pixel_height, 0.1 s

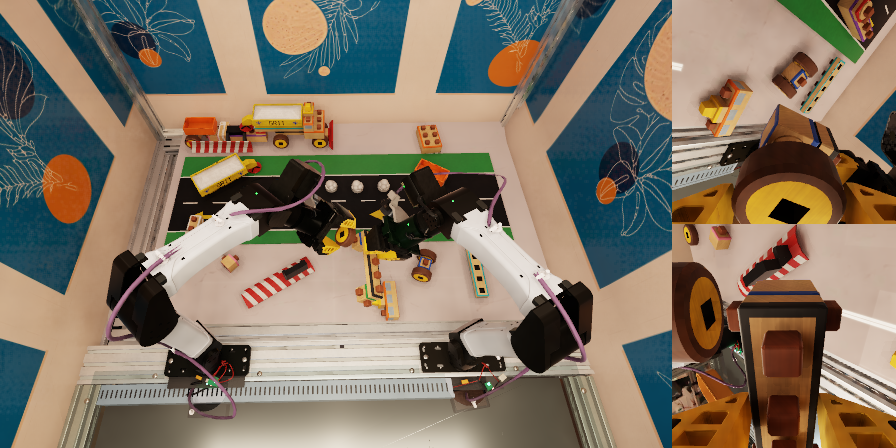R 82 748 361, -69 72 -8, 72 69 3, 31. L 14 732 395, 72 69 3, 57 -62 53, 51. Camera 943, 0 87 50, 100 0 0

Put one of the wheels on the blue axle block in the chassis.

R373251195500500500469 L344235209499501500460
